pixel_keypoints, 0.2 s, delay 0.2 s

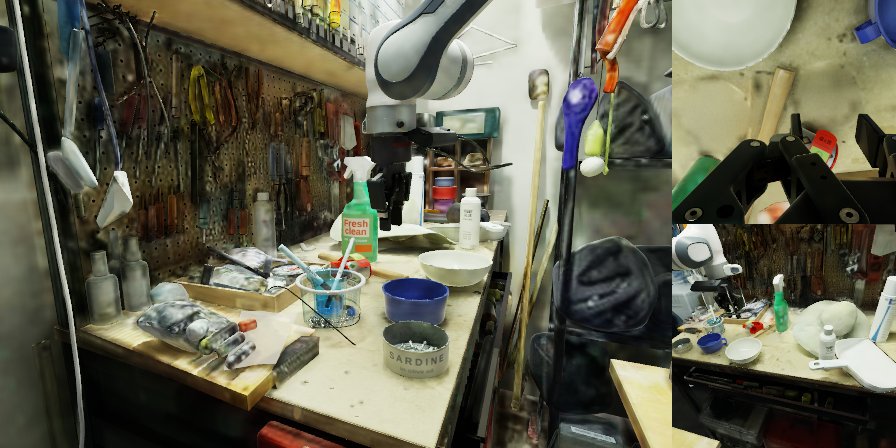R 105 -3 704, 3 97 23, -57 21 -79, 44. Camera 253, -2 -98 -17

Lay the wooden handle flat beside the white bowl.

R559425558567511538550518555
